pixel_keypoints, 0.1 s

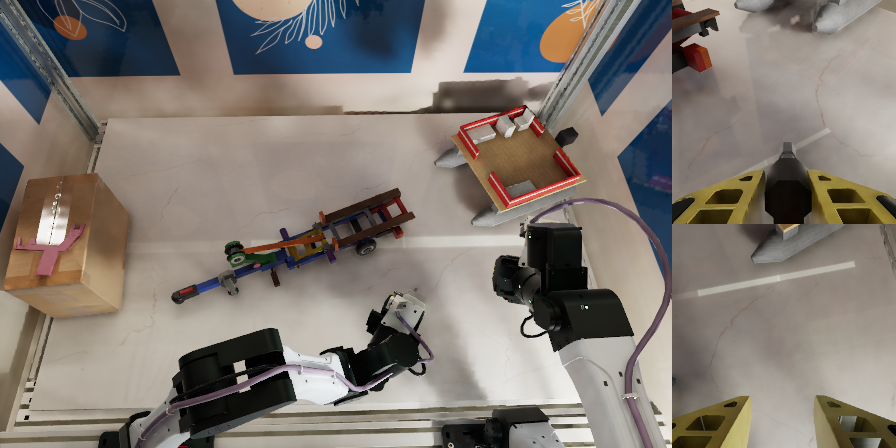R 306 81 772, 13 -10 99, 98 16 -12, 31. L 142 155 896, 46 -56 69, 87 43 -24, 19. Camera 905, 0 -48 -88

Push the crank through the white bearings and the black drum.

R701598500666568500693575500 L548683483577618487568611482
